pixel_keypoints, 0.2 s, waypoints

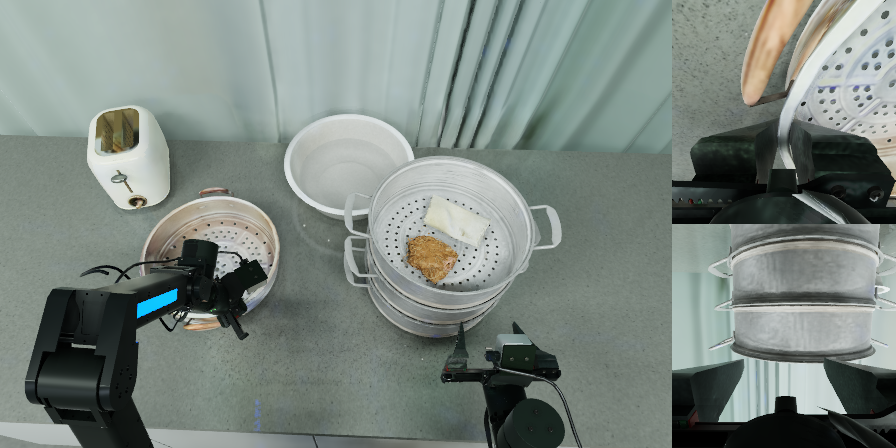R 246 171 735, 0 -74 68, -100 1 1, 83. L -195 171 937, 29 31 91, -54 -73 42, 8. Camera 949, -1 -54 -84

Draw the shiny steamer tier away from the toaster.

R670770500 L375616496402614504416651485
